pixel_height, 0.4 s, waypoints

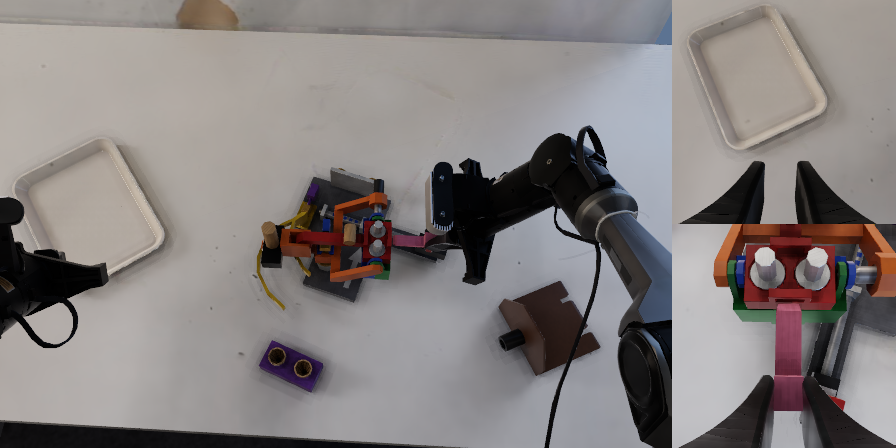R 121 753 335, -52 86 3, 6 1 100, 14. L -331 626 250, -9 81 59, 99 3 11, 17. Camera 873, -2 90 43, 100 2 0

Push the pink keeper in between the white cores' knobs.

R431236121500500500486 L048264247500500500499
